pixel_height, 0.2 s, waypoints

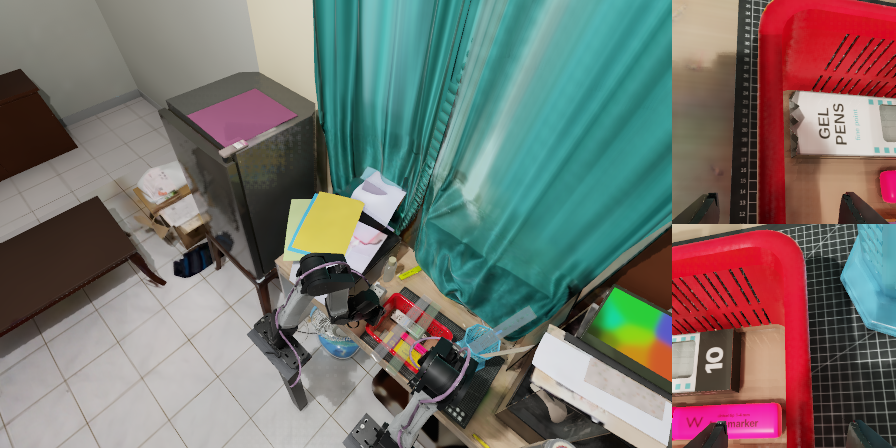R 339 1151 366, 37 67 64, 71 24 -66, 41. L 154 1154 535, 62 68 39, 70 -26 -67, 41. Camera 1264, 0 78 63, 100 0 0

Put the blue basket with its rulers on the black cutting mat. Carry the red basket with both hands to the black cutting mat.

R439359183497498503501 L373308181499498504501
